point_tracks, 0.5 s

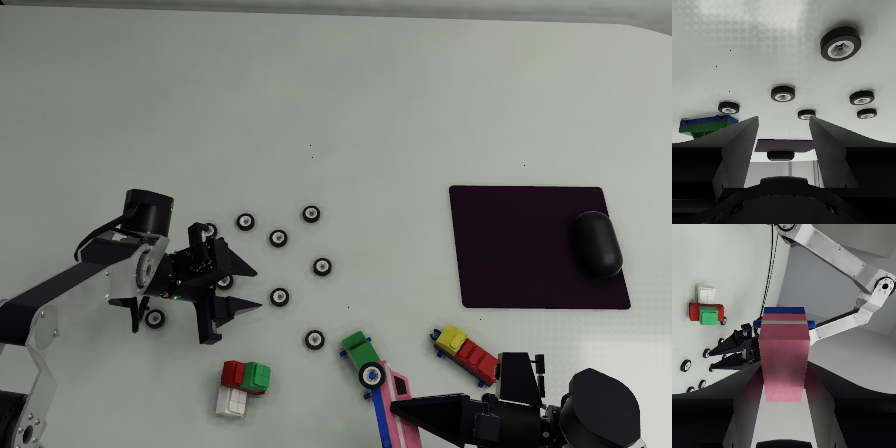R 70 193 662, -98 -13 17, -13 -23 -96, 31. L -119 92 888, 68 20 70, -19 -88 44, 46. Camera 885, 1 -46 -89
0: (519.8, 428.6, 0.643)
1: (403.2, 406.7, 0.687)
2: (401.7, 409.0, 0.638)
10: (178.3, 277.5, 0.803)
11: (248.4, 268.0, 0.902)
12: (254.8, 311.5, 0.873)

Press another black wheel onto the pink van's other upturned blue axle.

0: (519.9, 428.5, 0.642)
1: (403.0, 406.9, 0.680)
2: (402.0, 408.6, 0.645)
10: (181.3, 281.1, 0.817)
11: (250.2, 271.4, 0.915)
12: (256.9, 314.2, 0.886)
